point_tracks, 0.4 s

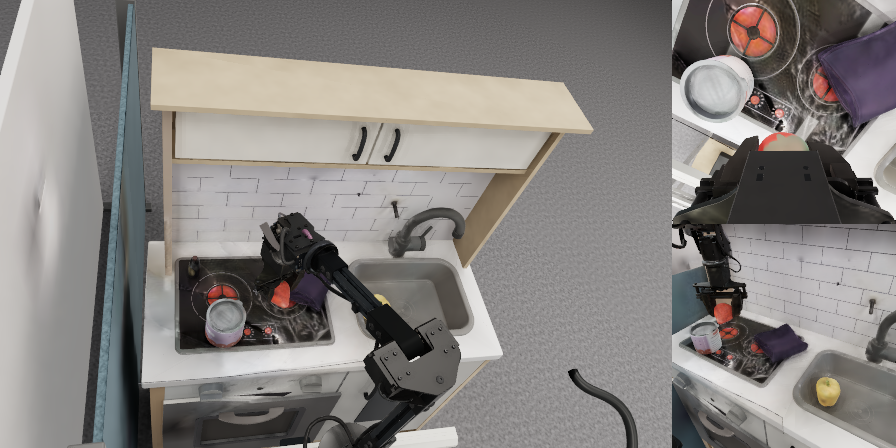R -94 103 892, -23 62 75, 74 -39 55, 37. Camera 948, 22 -61 -76
0: (289.4, 243.5, 0.802)
1: (262.9, 296.5, 0.877)
2: (291.0, 280.4, 0.908)

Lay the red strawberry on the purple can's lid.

0: (257.5, 250.3, 0.792)
1: (243.0, 297.6, 0.877)
2: (253.0, 291.3, 0.888)
